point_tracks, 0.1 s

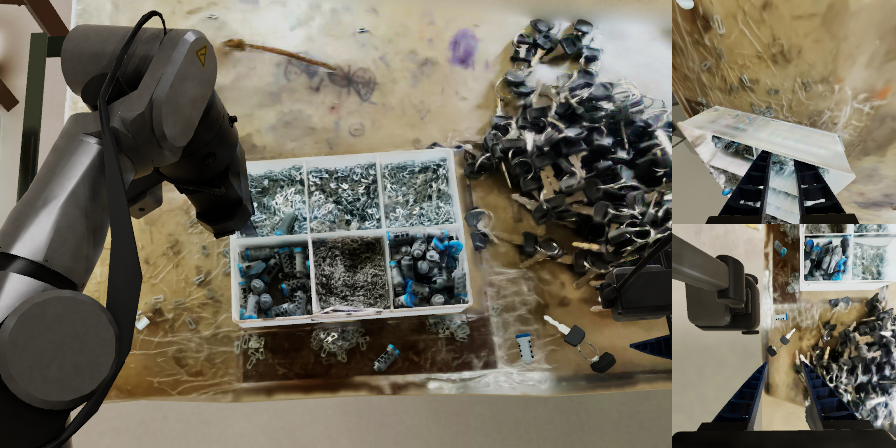R 304 94 709, -26 32 91, -9 -95 30, 49. L -101 -4 841, 21 50 84, -18 -83 53, 25. Camera 830, 0 -30 -95
0: (728.5, 290.2, 0.600)
1: (644.8, 351.9, 0.699)
2: (629.9, 284.1, 0.720)
10: (216.5, 163.4, 0.740)
11: (249.7, 205.7, 0.853)
12: (253.8, 236.3, 0.829)

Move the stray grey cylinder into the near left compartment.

0: (728.6, 290.3, 0.600)
1: (644.9, 352.4, 0.699)
2: (629.7, 283.7, 0.720)
10: (217.3, 163.0, 0.744)
11: (251.1, 214.6, 0.849)
12: (252.8, 228.3, 0.838)
